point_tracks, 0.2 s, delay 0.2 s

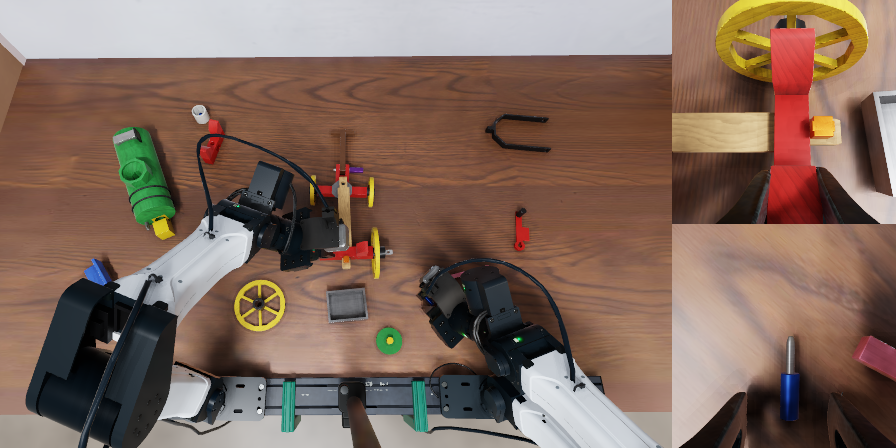R 192 157 769, -32 -6 94, 75 -63 21, 35. L -15 46 733, 65 24 72, 3 94 -33, 20. Camera 794, 0 -34 -94
0: (474.2, 322.4, 0.655)
1: (424.1, 313.6, 0.763)
2: (443.7, 294.8, 0.775)
10: (279.3, 234.8, 0.646)
11: (328.0, 259.2, 0.726)
12: (327.5, 238.6, 0.739)

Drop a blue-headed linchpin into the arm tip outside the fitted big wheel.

0: (473.6, 321.5, 0.656)
1: (423.5, 312.6, 0.763)
2: (443.1, 293.6, 0.775)
10: (279.2, 234.9, 0.646)
11: (327.8, 255.2, 0.729)
12: (327.5, 242.6, 0.737)
